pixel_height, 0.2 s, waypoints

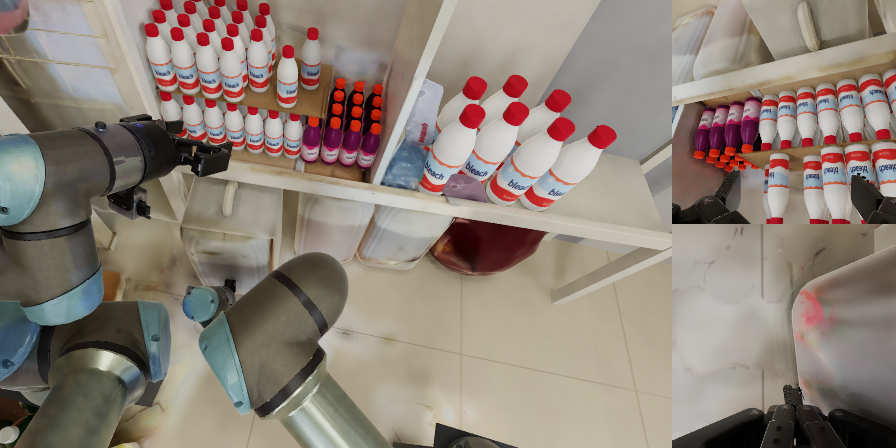R -159 1132 343, 8 94 34, 17 -35 92, 0. L -143 488 411, 37 57 73, -90 3 44, 88. Camera 1201, 12 87 48, 99 -14 0

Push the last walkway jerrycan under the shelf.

R232292071501501500501 L206137712500500500500
